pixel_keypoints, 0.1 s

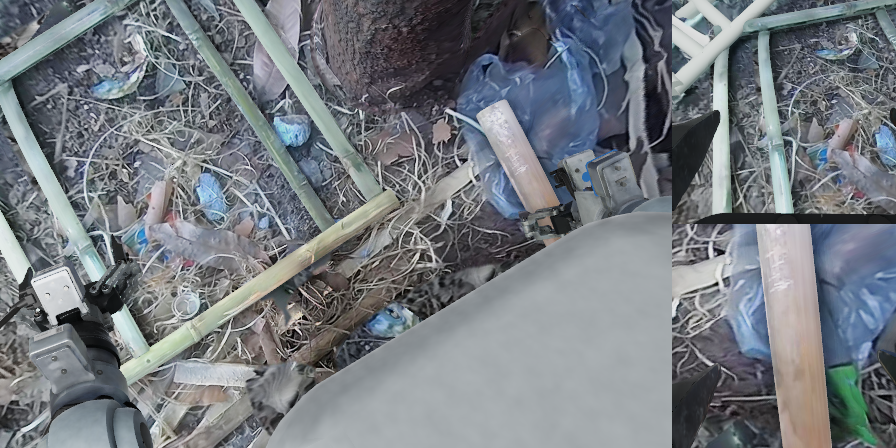R 303 -35 1176, -16 -18 97, 91 -40 8, 101. L -313 33 991, -31 -61 73, 92 -37 8, 101. Camera 1212, 0 -21 -98

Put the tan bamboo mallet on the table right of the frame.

R746480522676483520739440519
